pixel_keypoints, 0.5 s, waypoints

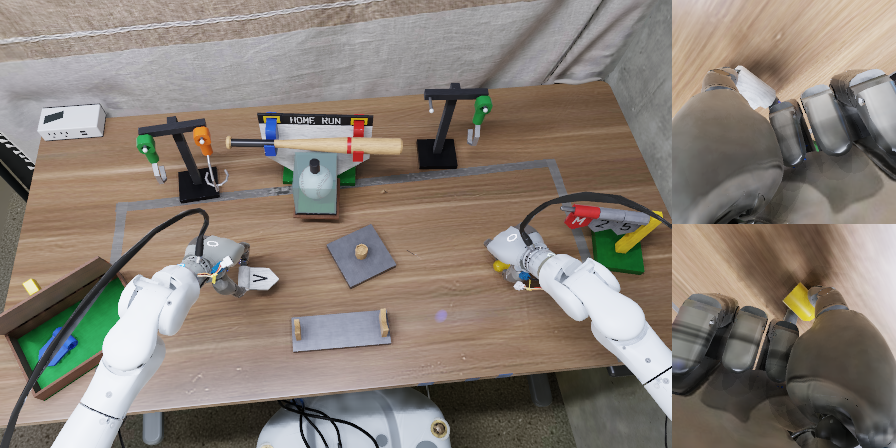R 356 88 1104, 30 36 88, 25 87 -43, 21, tips -47 -145 238, -45 -175 238, -21 -138 141, 0 -139 138, 20 -145 131. L -190 108 1029, 1 52 86, -6 -85 52, 43, tips -55 135 236, -54 190 237, -21 140 139, 0 142 135, 20 148 127. Camera 1030, 0 -47 -88

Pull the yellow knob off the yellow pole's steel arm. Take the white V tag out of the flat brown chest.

R664535500663555496667567504 L423542559430576542428588564m500500500
